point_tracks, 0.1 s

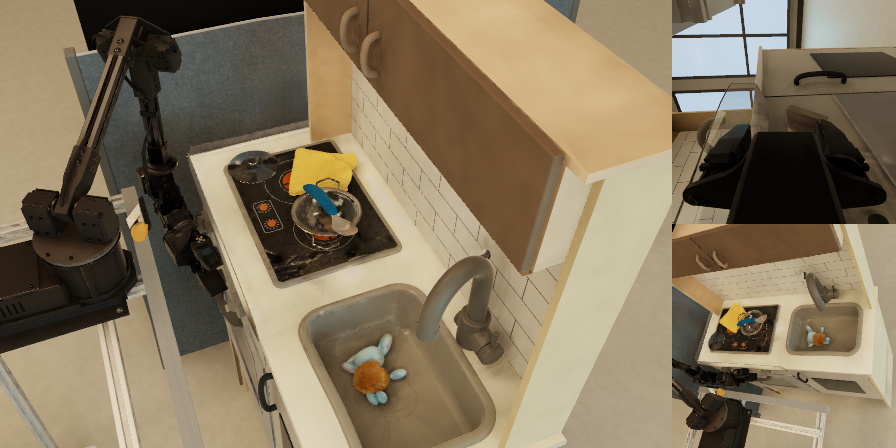R -178 75 972, 54 66 -53, -4 64 77, 55. Camera 775, 0 -71 -71
0: (179.8, 220.9, 1.035)
1: (211.1, 259.7, 0.943)
2: (216.4, 289.8, 1.001)

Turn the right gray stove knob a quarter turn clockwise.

0: (183.8, 242.3, 1.055)
1: (215.4, 272.7, 0.957)
2: (222.4, 306.3, 1.010)
